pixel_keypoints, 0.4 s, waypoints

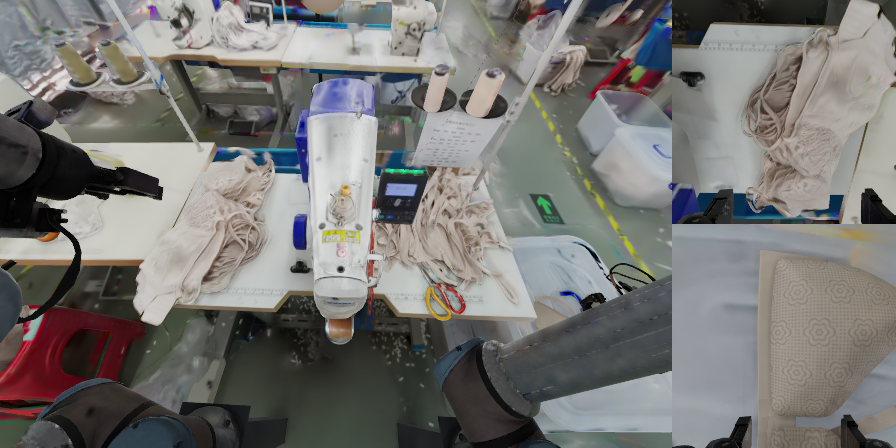R 744 306 774, 2 59 81, -13 -80 58, 66. L -350 -53 456, 2 12 99, -100 -3 2, 88. Camera 745, -2 -58 -81

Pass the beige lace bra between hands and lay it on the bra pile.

R778640522753677524736638516
